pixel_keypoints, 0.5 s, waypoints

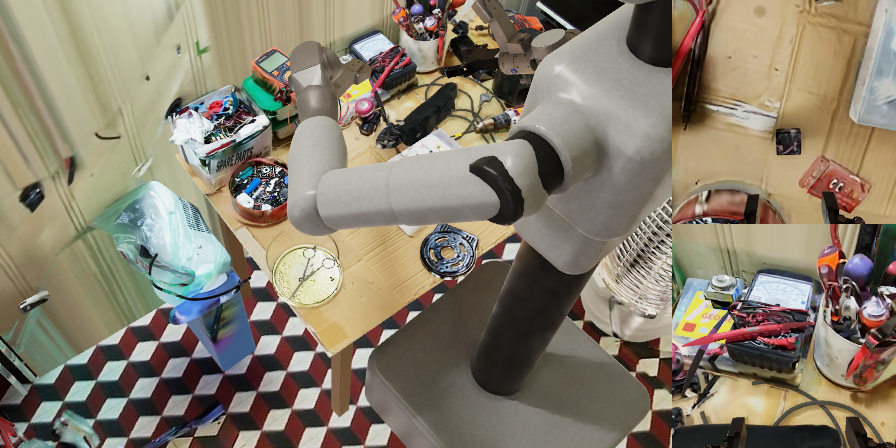R 262 -356 1537, -60 -13 79, 67 -62 41, 70. L -25 -148 1464, 8 46 89, 78 52 -34, 45. Camera 1239, 1 -56 -83

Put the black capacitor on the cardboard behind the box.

done
